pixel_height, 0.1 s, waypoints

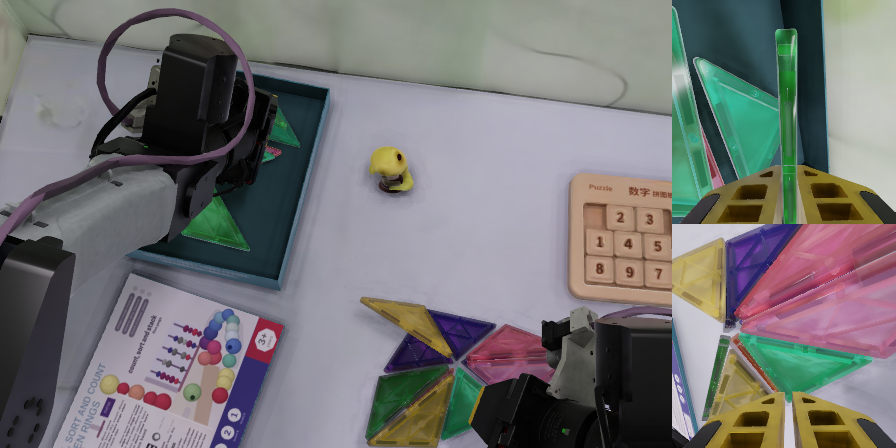R 137 768 109, -49 81 30, 77 57 -27, 4. L -78 771 414, 29 72 63, 29 -70 66, 5. Camera 817, 0 94 35, 100 0 0

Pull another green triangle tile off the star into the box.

R488413048501500501500 L260114045500500500512
